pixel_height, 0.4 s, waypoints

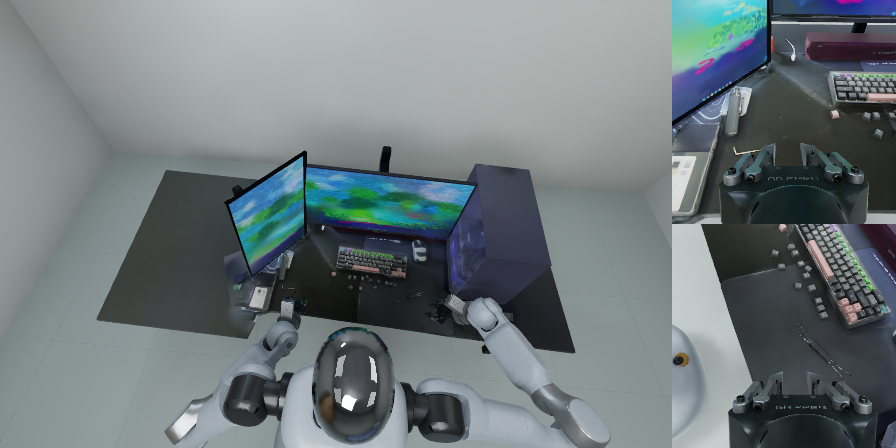R 389 1303 469, -35 86 36, 49 -15 86, 28. L -106 1299 527, 11 65 75, 99 -2 -13, 31. Camera 1426, 2 83 55, 100 -3 0

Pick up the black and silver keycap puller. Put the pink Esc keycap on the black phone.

R422299101486452476499 L322284097495487503499
